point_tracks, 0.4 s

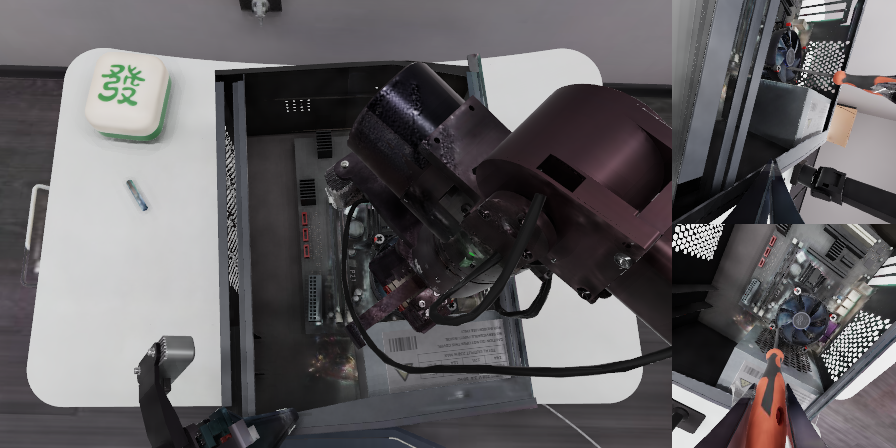R 72 43 473, -9 25 96, 80 -56 22, 22. L -44 167 499, 72 -24 65, 49 -49 -72, 0. Camera 706, 1 -27 -96
0: (471.7, 244.7, 0.358)
1: (404.2, 292.0, 0.469)
2: (444.4, 261.7, 0.478)
10: (154.0, 495.5, 0.421)
11: (289.3, 416.7, 0.492)
12: (279.4, 422.6, 0.506)

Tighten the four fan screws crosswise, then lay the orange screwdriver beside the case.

0: (463.6, 256.5, 0.357)
1: (418.0, 297.1, 0.471)
2: (419.0, 272.6, 0.476)
10: (151.4, 495.8, 0.433)
11: (279.4, 420.4, 0.510)
12: (268.8, 426.6, 0.524)
